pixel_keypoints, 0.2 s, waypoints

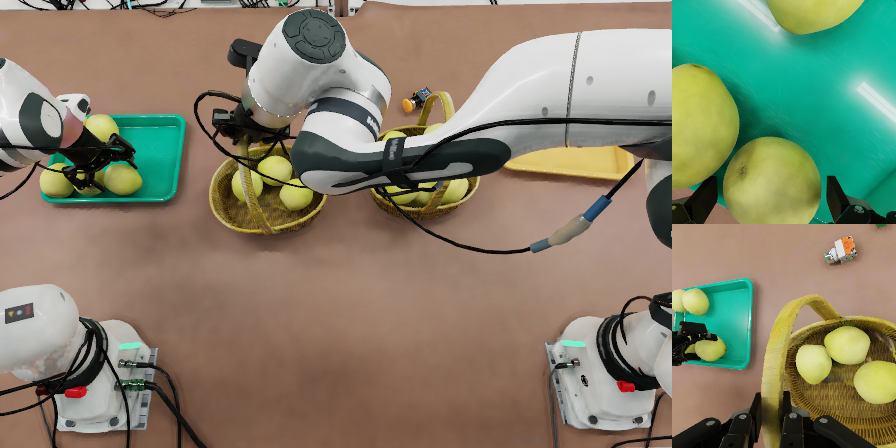R -175 -157 765, -43 14 89, 90 10 42, 20. L -525 -110 1000, 17 42 89, 78 -61 14, 89. Camera 938, -1 -35 -94

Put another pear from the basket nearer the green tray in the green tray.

R425342507404376513414379501 L244380465301401471261448468
